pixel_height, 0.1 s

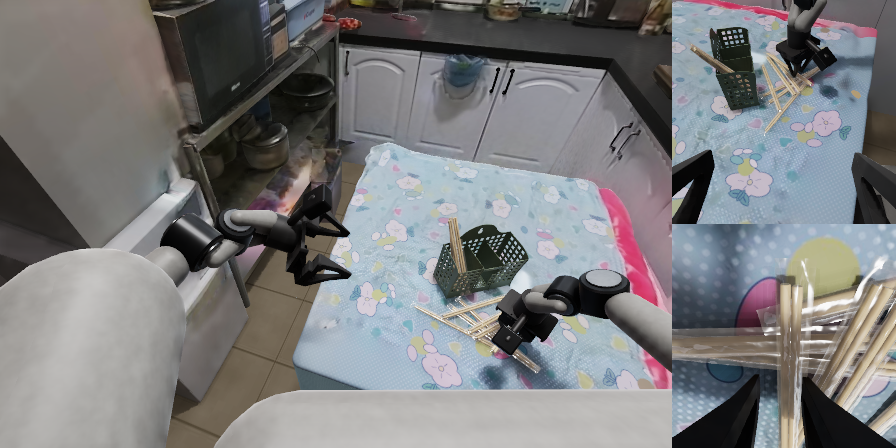R 393 701 346, -1 100 0, -68 0 73, 26. L 14 447 369, 89 45 1, 1 1 -100, 89. Base. Camera 730, 0 71 70, 100 0 0

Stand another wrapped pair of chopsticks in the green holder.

R510334028500500500496 B500500500
